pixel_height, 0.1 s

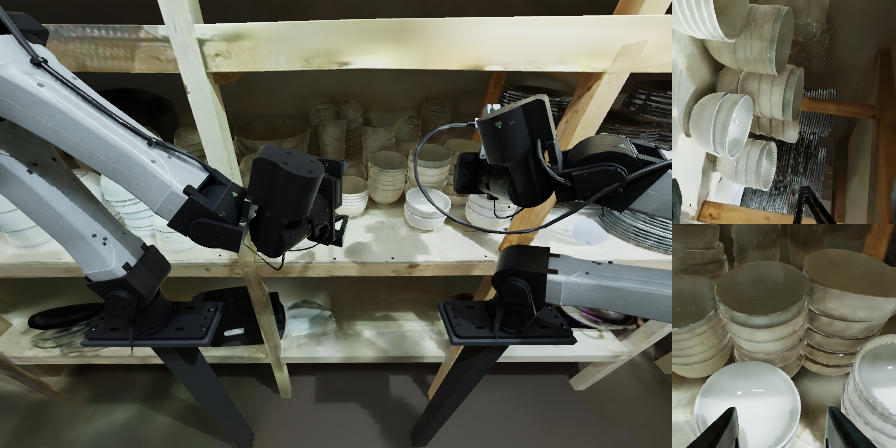R 259 216 460, 8 32 94, 100 -5 -7, 39. L 12 235 395, 50 18 85, 0 -98 21, 98. Camera 427, 0 61 79, 100 -1 0

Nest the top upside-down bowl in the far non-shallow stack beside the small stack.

R472164220504502505501 L342193192500500500501
